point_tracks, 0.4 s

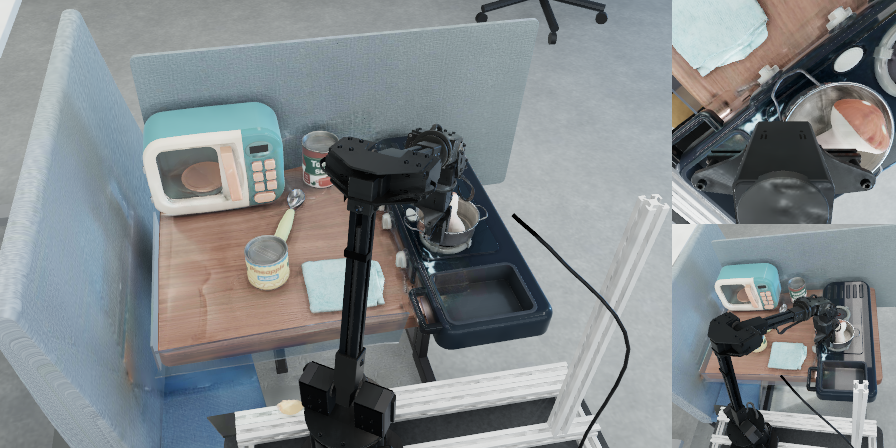R 152 11 983, 2 73 69, 44 -62 65, 8. Camera 763, 0 -74 -67
0: (445.2, 169.0, 0.901)
1: (434.3, 237.6, 0.974)
2: (440.7, 225.7, 0.993)

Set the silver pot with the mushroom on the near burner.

0: (446.3, 171.2, 0.902)
1: (433.6, 242.2, 0.971)
2: (442.7, 225.7, 0.997)
